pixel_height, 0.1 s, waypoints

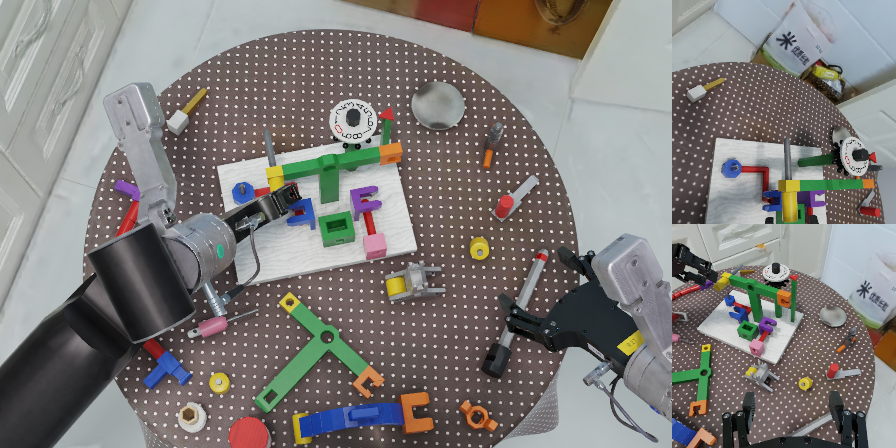R 200 881 236, -51 54 66, 79 0 61, 69. L -73 925 335, 32 77 56, 84 -50 20, 34. Camera 1075, 0 95 32, 100 0 0

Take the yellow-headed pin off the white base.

R541284194500500500500 L271198134499501501499
